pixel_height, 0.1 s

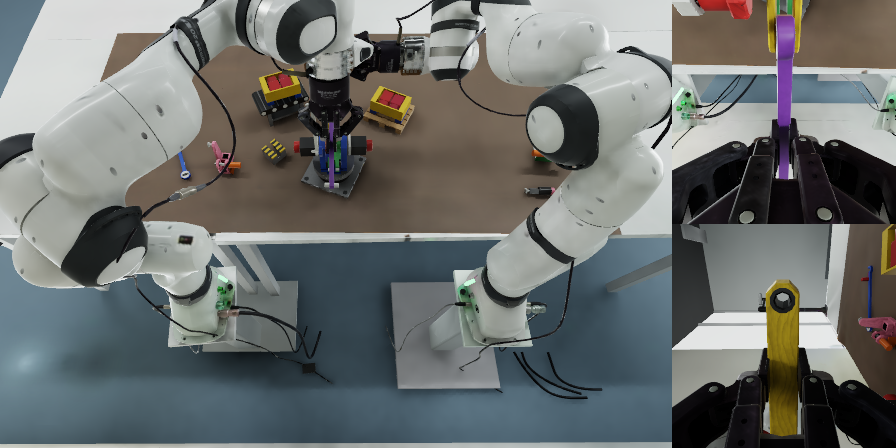R -20 688 774, -100 0 -1, 0 100 0, 23. L -21 666 494, 1 96 -27, 100 -1 1, 10. Camera 982, -2 91 42, 100 2 0

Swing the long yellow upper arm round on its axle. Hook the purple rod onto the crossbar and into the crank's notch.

R333058294500500500478 L331146315500500500490
